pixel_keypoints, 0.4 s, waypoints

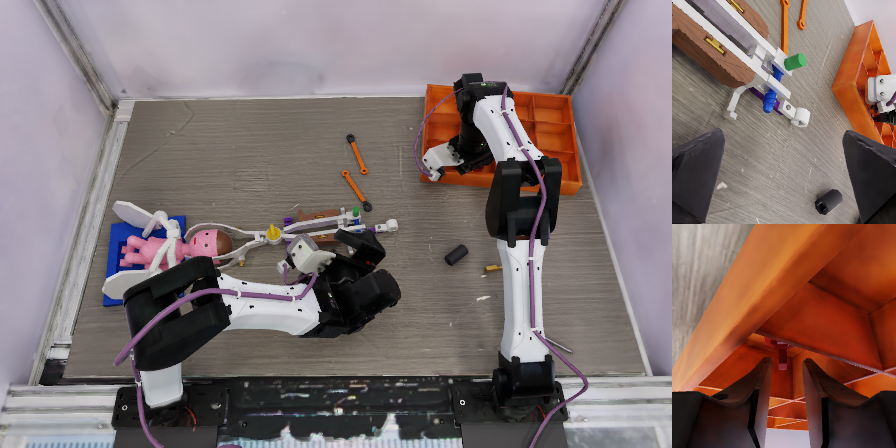R 335 -151 1144, 17 40 90, -47 -77 43, 25. L 33 48 972, -9 -66 75, 55 -66 -51, 88. Camera 962, -2 -49 -87

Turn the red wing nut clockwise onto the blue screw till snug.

R652359504651413504642395502 L524607500534508498500563501
